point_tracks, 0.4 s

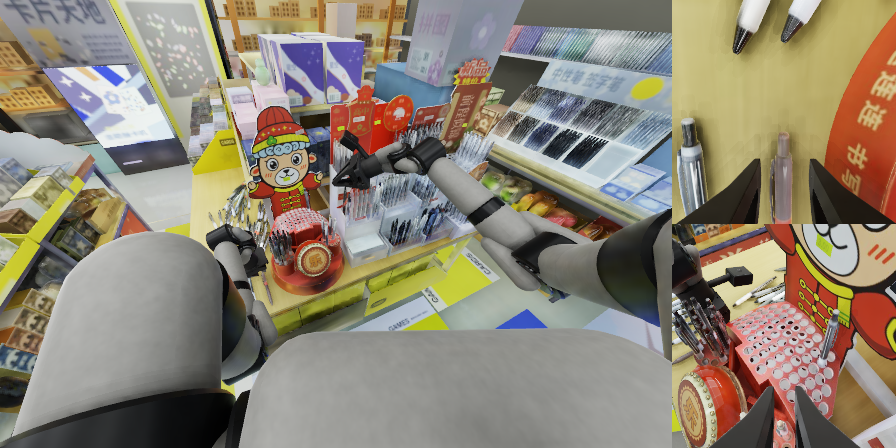R 1 -121 608, -85 29 44, 13 -70 71, 11. L -265 166 745, 9 53 84, 88 -44 18, 25. Base. Camera 676, 2 -71 -71
0: (375.5, 164.4, 0.555)
1: (335.8, 184.7, 0.598)
2: (337.2, 178.8, 0.619)
10: (245.1, 257.5, 0.644)
11: (266.5, 268.1, 0.749)
12: (254.6, 274.2, 0.741)
base: (0.000, 0.000, 0.000)

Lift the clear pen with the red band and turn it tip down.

0: (375.5, 164.4, 0.555)
1: (335.9, 184.6, 0.598)
2: (337.2, 178.7, 0.619)
10: (246.8, 258.8, 0.651)
11: (267.8, 269.0, 0.756)
12: (255.5, 275.3, 0.747)
base: (0.000, 0.000, -0.001)
